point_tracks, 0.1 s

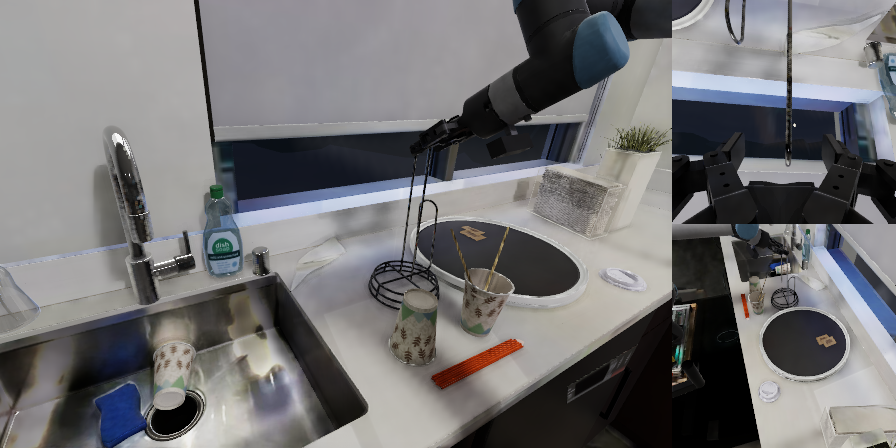R 182 -151 638, -52 24 82, -79 23 -57, 64. Camera 457, 3 -91 -41
0: (483.1, 115.4, 0.539)
1: (441.4, 145.0, 0.662)
2: (414.7, 149.0, 0.614)

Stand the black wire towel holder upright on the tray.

0: (480.3, 117.0, 0.544)
1: (439.5, 146.3, 0.666)
2: (412.8, 150.3, 0.618)
